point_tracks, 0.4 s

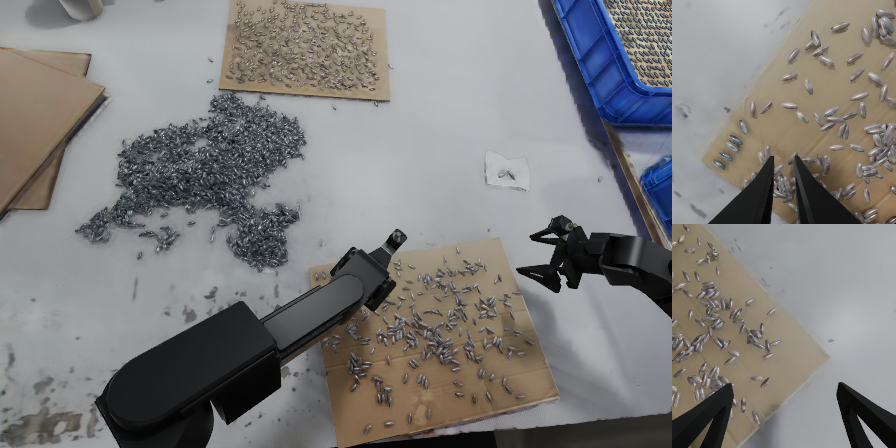R 388 61 789, -60 0 80, 51 -77 38, 79. L 52 112 769, 6 20 98, 75 64 -17, 16. Camera 820, 10 -40 -91
0: (597.6, 258.2, 0.693)
1: (521.7, 274.8, 0.770)
2: (537.5, 234.9, 0.808)
10: (363.2, 277.3, 0.652)
11: (369.4, 287.7, 0.766)
12: (355.6, 275.6, 0.772)

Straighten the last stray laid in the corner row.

0: (597.7, 258.3, 0.693)
1: (521.8, 274.8, 0.770)
2: (537.6, 234.8, 0.808)
10: (351.3, 256.2, 0.683)
11: (358.3, 265.9, 0.800)
12: (342.9, 257.3, 0.803)
